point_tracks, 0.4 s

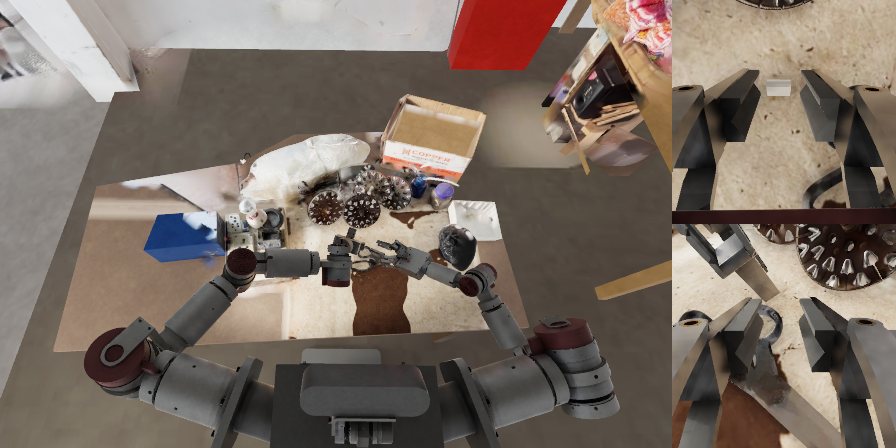R 145 84 1208, -66 -25 70, 62 -71 33, 27. L 58 64 1256, 14 -1 99, 95 29 -13, 30. Camera 1191, 1 -42 -91
0: (404.8, 259.0, 1.124)
1: (373.4, 252.7, 1.200)
2: (381.1, 243.0, 1.216)
10: (348.3, 243.6, 1.137)
11: (358.2, 243.6, 1.253)
12: (345.3, 239.6, 1.260)

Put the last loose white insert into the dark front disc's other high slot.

0: (404.8, 258.9, 1.124)
1: (373.4, 252.8, 1.200)
2: (381.2, 242.9, 1.216)
10: (348.3, 243.0, 1.141)
11: (358.3, 243.1, 1.256)
12: (345.4, 238.9, 1.263)
